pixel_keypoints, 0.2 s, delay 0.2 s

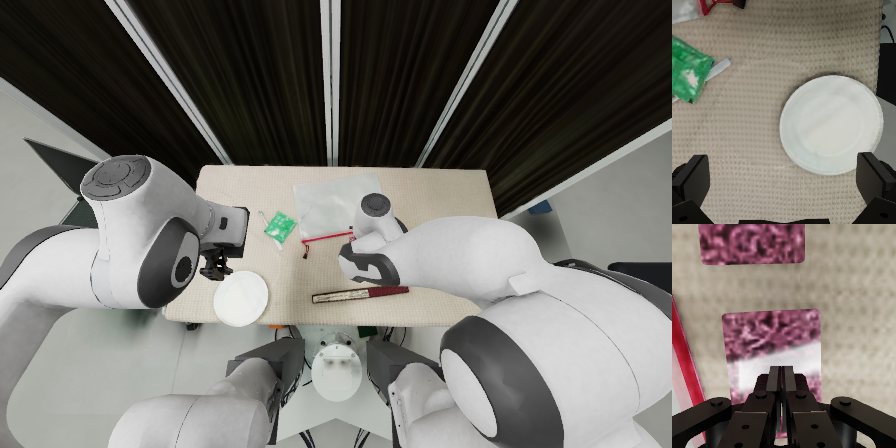R 93 71 875, 0 36 93, -2 93 -36, 1. L -245 64 573, -2 36 93, -2 93 -36, 85. Camera 866, 0 -36 -93

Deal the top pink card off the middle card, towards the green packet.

R530514457526527461526532465
